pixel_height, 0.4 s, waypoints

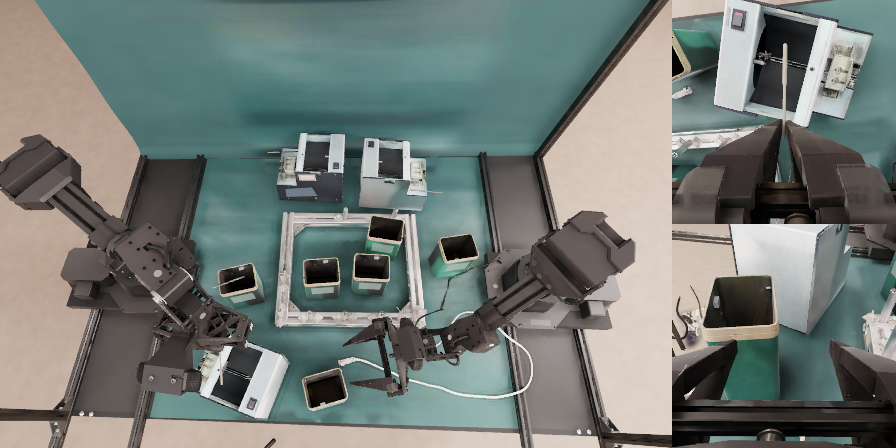R 41 857 108, -96 23 -17, -17 1 99, 69. L -202 725 119, 7 97 -23, -99 10 12, 1. Camera 979, 1 89 45, 100 -1 0

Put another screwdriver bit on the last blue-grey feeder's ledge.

R288332178501499474454 L189324230502444497499
